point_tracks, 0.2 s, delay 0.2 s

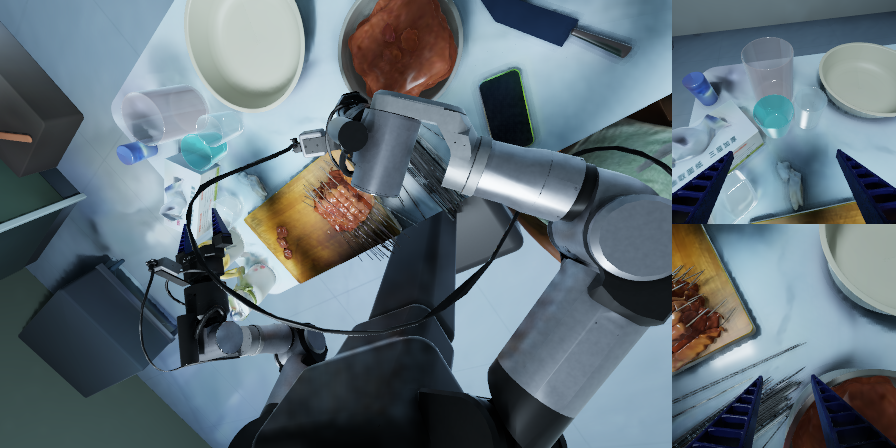R 22 -205 668, -21 -34 92, -22 -90 -38, 50. L -323 -10 771, -25 -93 26, 82 -34 -46, 103. Camera 787, -32 45 -84
0: (364.1, 127.8, 0.558)
1: (350.3, 140.9, 0.681)
2: (343.4, 106.2, 0.655)
10: (206.4, 269.2, 0.740)
11: (216.1, 210.4, 0.742)
12: (183.4, 228.7, 0.799)

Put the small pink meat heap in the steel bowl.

0: (345.1, 154.4, 0.590)
1: (336.0, 164.6, 0.714)
2: (326.4, 132.8, 0.689)
